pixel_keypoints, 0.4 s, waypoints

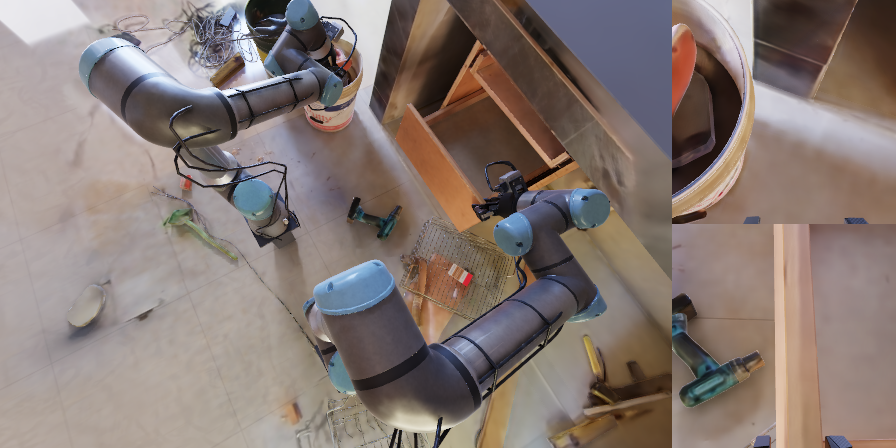R 431 -56 833, -15 -9 98, 88 -47 10, 31. L 0 -514 993, 29 4 96, 73 64 -25, 44. Camera 1309, 1 -27 -96

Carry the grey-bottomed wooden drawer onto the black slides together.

R674475500637479500649469500 L486253501503290502492278500
